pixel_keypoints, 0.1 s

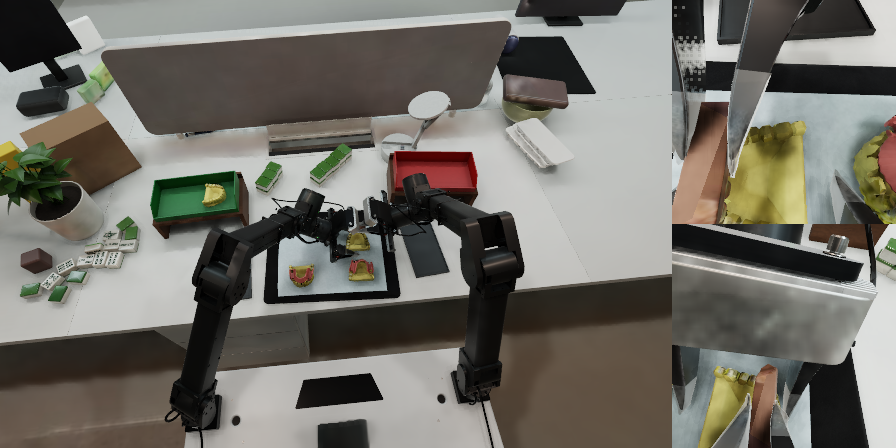R 74 11 963, -84 27 48, -7 -92 39, 14. L 50 51 991, 80 31 52, 5 83 -56, 77. Camera 887, -2 -54 -84

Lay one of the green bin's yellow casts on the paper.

R565490508527514511526502507 L481503490517545490515498493
